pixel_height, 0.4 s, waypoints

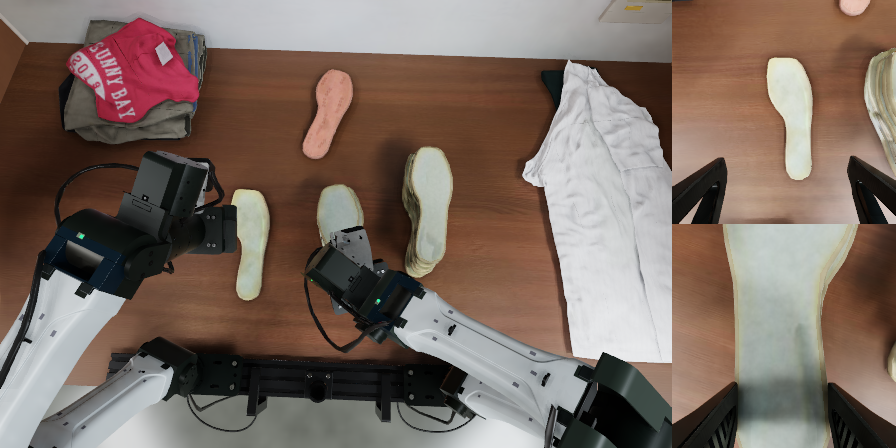R 30 722 134, -11 92 37, 97 1 26, 56. L -203 592 199, 3 90 43, 100 -1 -4, 80. Camera 810, 0 95 31, 100 0 0

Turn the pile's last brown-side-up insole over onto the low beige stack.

R356278074503504499494 L204221222502499501501
